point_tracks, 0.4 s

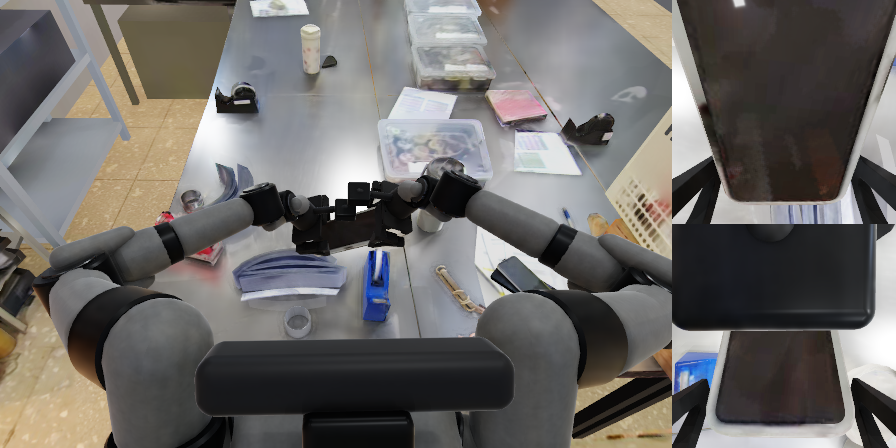R 78 2 838, -46 42 78, 1 -88 48, 89. L -23 28 889, 42 44 79, -1 88 -48, 79. Camera 851, 2 -65 -76
0: (406.7, 198.5, 0.744)
1: (373.4, 248.3, 0.812)
2: (371.8, 203.0, 0.864)
10: (299.6, 211.5, 0.794)
11: (325.1, 256.7, 0.865)
12: (326.3, 217.3, 0.913)

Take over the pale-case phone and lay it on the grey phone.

0: (403.4, 200.4, 0.750)
1: (370.6, 249.8, 0.818)
2: (368.9, 204.4, 0.870)
10: (299.6, 211.5, 0.794)
11: (325.4, 248.2, 0.875)
12: (326.1, 225.1, 0.903)
